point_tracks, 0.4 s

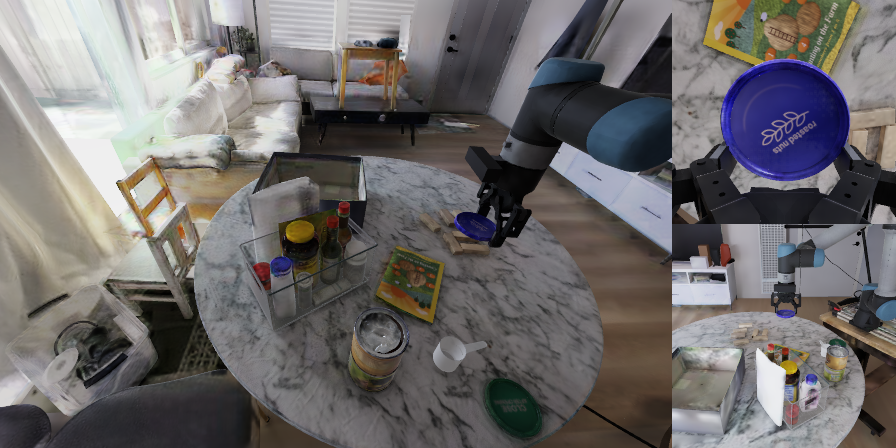R 313 11 564, -5 78 62, 6 -62 78, 75. Camera 516, 6 -78 -63
0: (513.7, 177.9, 0.489)
1: (496.5, 244.8, 0.527)
2: (479.2, 215.6, 0.601)

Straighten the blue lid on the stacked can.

0: (492.6, 204.3, 0.418)
1: (470.9, 271.6, 0.470)
2: (460.5, 247.5, 0.516)
